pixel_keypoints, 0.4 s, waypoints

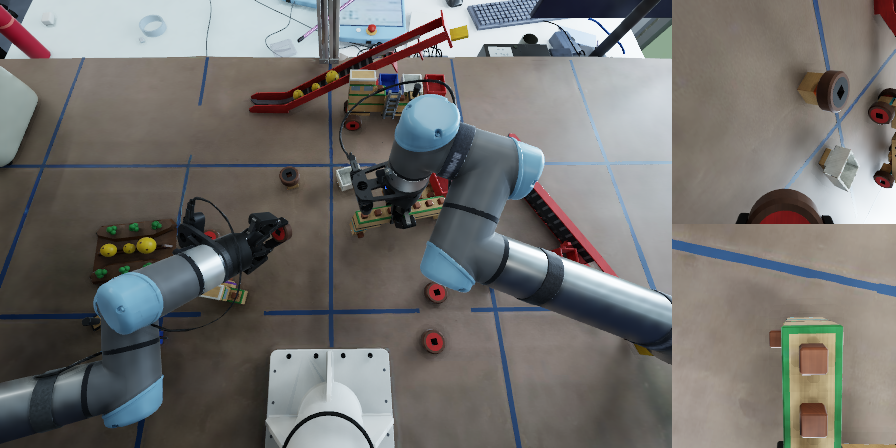R 131 -24 655, 3 36 93, -25 -90 36, 32. L -125 16 622, 50 -30 81, 33 -80 -50, 52. Camera 699, 1 -32 -95

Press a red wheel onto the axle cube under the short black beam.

R568441463559486478556474461 L401539479446499495442514465
